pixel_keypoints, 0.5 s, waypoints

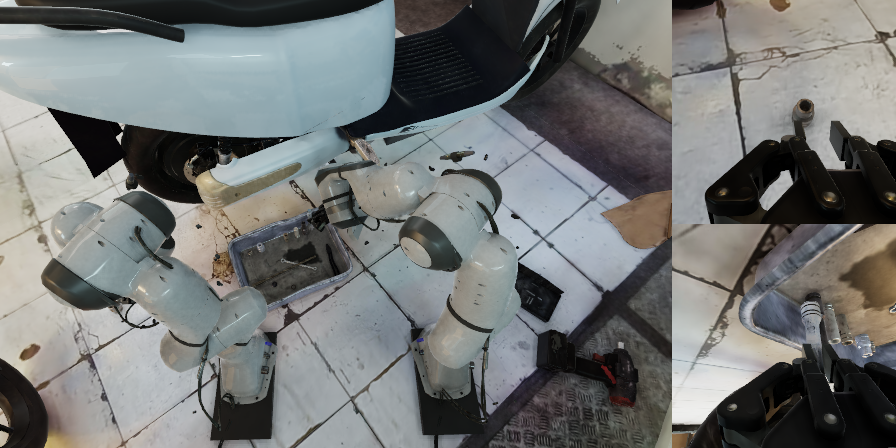R -83 -18 1259, -62 18 76, -35 80 -48, 15. L -698 231 1158, -65 55 51, -37 -83 42, 33. Camera 1208, -1 -47 -88

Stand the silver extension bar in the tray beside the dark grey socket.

R500480508482486507479493514 L300582506286596508287622503
